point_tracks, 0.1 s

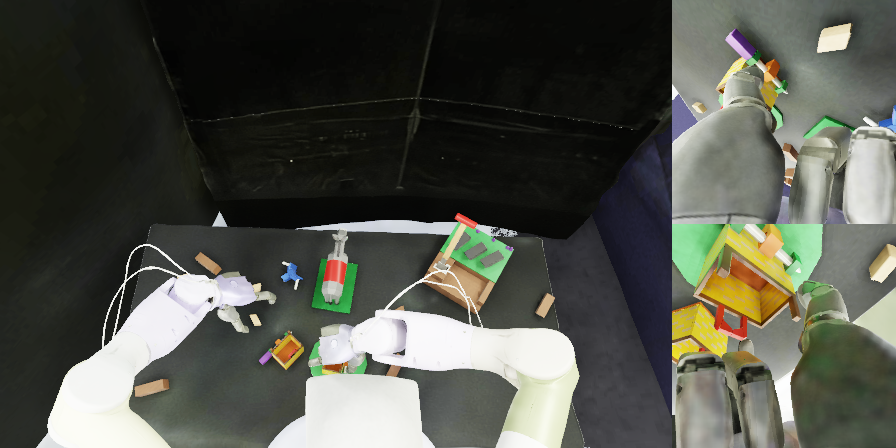R -5 345 1175, -2 49 87, 97 21 -10, 66, tips -50 -64 199, -47 -141 197, -18 -81 94, 4 -77 91, 19 -89 78. L -214 232 1223, 15 61 78, 61 -68 41, 83, tips -57 56 197, -56 154 196, -19 77 97, 5 76 97, 19 85 80. Camera 1285, 1 -48 -88
0: (334.7, 350.1, 1.070)
1: (317.4, 358.1, 1.179)
2: (350.8, 366.2, 1.171)
3: (-0.050, -0.064, 0.199)
4: (-0.047, -0.141, 0.197)
5: (-0.018, -0.081, 0.094)
6: (0.004, -0.077, 0.091)
7: (0.019, -0.089, 0.078)
10: (239.3, 290.3, 1.130)
11: (266.9, 298.5, 1.245)
12: (239.8, 328.5, 1.202)
13: (-0.057, 0.056, 0.197)
14: (-0.056, 0.154, 0.196)
15: (-0.019, 0.077, 0.097)
16: (0.005, 0.076, 0.097)
17: (0.019, 0.085, 0.080)

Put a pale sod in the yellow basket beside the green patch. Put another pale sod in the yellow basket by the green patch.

0: (334.8, 350.0, 1.070)
1: (316.9, 358.0, 1.179)
2: (351.4, 366.3, 1.171)
3: (-0.050, -0.065, 0.199)
10: (242.6, 298.1, 1.142)
11: (265.6, 300.9, 1.265)
12: (236.3, 329.5, 1.226)
13: (-0.056, 0.056, 0.197)
14: (-0.055, 0.153, 0.196)
